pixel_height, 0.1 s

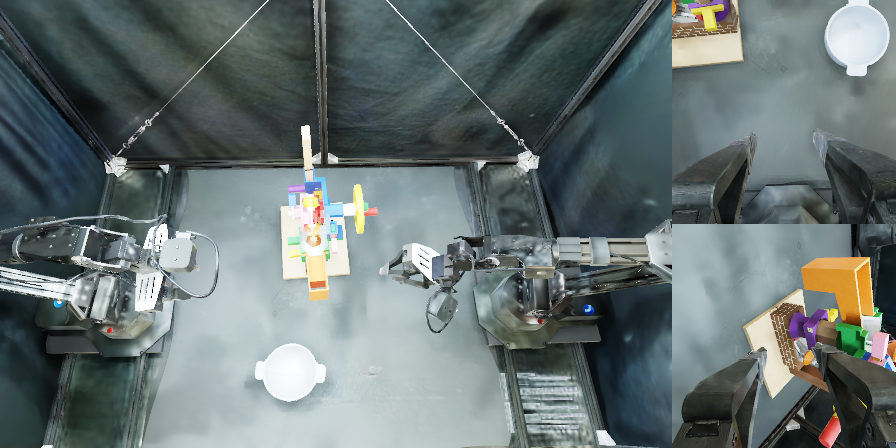R 130 855 284, -73 68 0, -67 -73 12, 36. L -259 785 245, 51 86 1, 1 1 -100, 44. Camera 1043, 1 90 43, 100 -2 0

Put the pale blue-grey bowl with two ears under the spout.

R381286185521489494495 L196282260500500501501
